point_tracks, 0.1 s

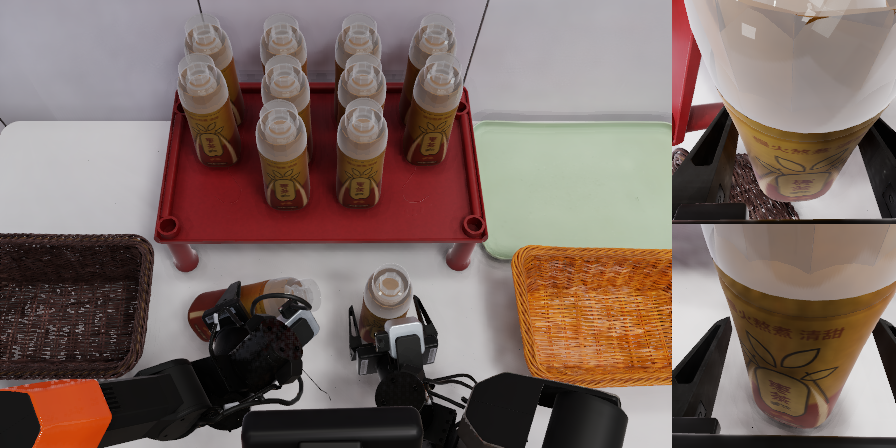R 68 118 834, -17 -75 64, 99 -14 10, 88. L -121 114 817, -2 -42 91, 42 82 39, 64. Camera 862, 1 -46 -89
0: (405.6, 387.5, 0.757)
1: (346.8, 314.4, 0.829)
2: (421.8, 302.6, 0.839)
10: (235.9, 362.2, 0.708)
11: (261.9, 329.8, 0.833)
12: (232.9, 282.8, 0.800)

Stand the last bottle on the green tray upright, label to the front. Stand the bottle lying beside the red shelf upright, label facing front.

0: (405.6, 388.3, 0.759)
1: (346.4, 316.1, 0.832)
2: (421.6, 303.6, 0.842)
10: (235.4, 362.3, 0.700)
11: (270.4, 305.3, 0.810)
12: (226.2, 280.9, 0.785)
